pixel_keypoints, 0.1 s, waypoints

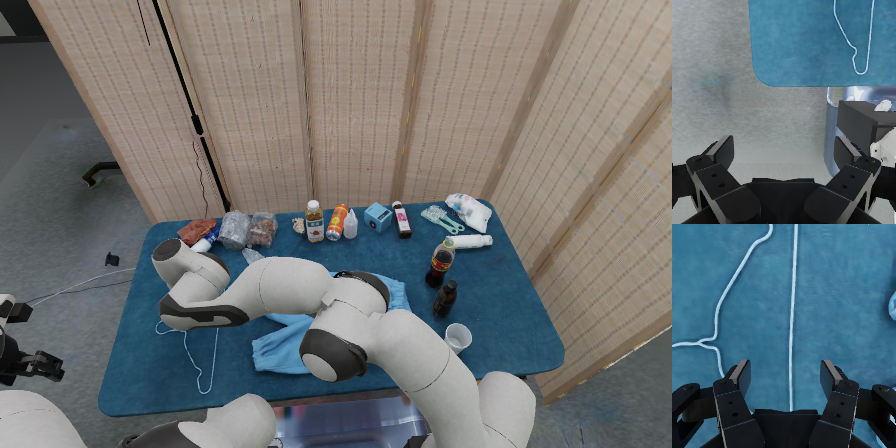R -389 270 1082, 1 64 77, 100 -7 4, 60. L -589 301 702, 1 64 76, 100 -7 5, 85. Camera 1098, -1 -65 -76

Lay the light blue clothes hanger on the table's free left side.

R361604502358634501387631502 L157695501
